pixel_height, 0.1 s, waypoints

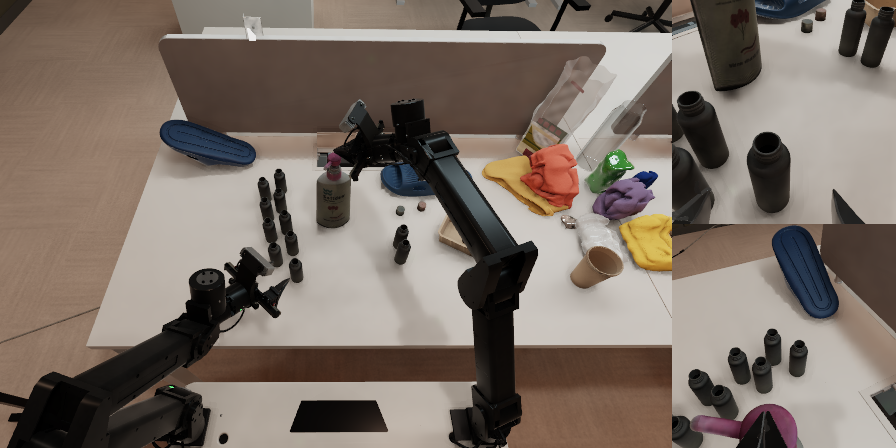R 16 586 598, -82 43 36, 40 0 92, 0. L -119 754 379, 64 35 68, 73 -1 -69, 54. Camera 863, 1 82 57, 100 -2 0

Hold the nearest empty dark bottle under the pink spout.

R339151277500499501500 L276271109501502500501
